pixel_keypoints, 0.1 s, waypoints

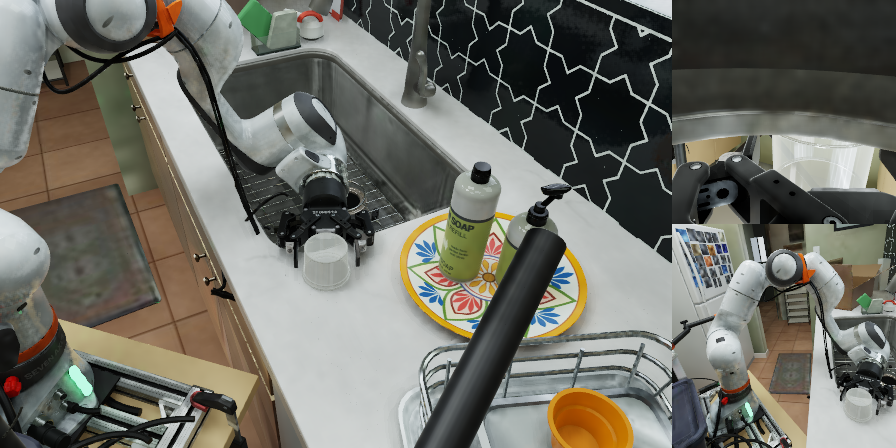R -14 58 822, 3 68 -73, 100 -2 3, 88. Camera 884, 0 -74 -67

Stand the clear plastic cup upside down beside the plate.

R488476499455556499526553500
